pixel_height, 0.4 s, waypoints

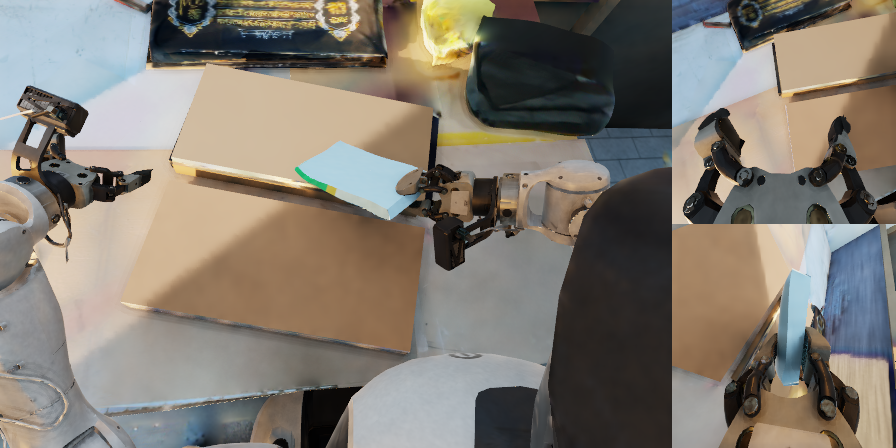R 173 598 304, -87 44 21, -27 -79 55, 27. L -282 600 341, 23 58 78, 95 3 -30, 120. Camera 868, 10 92 38, 99 -11 0

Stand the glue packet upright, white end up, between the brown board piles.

R370166279450544464473
